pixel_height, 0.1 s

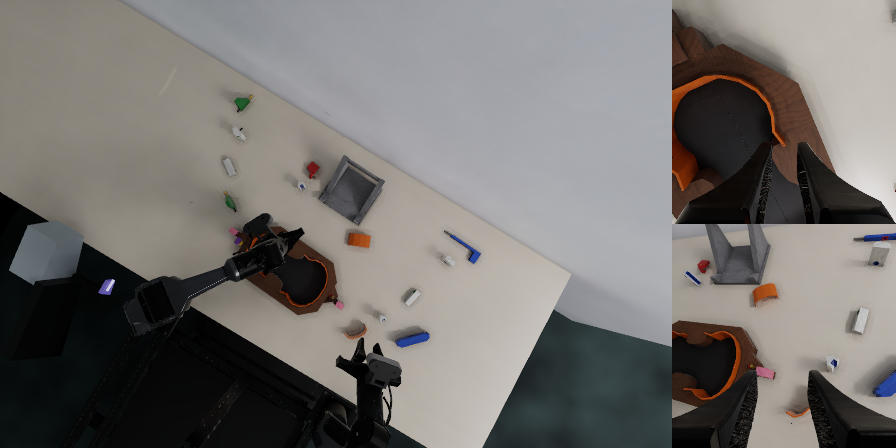R 75 1073 -214, 5 75 66, 89 27 -36, 37. L -167 1218 49, -2 98 17, 85 -8 52, 20. Camera 1314, -1 100 8, 100 1 0

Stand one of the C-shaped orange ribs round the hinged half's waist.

R369347241500500500501 L287244122498523490503
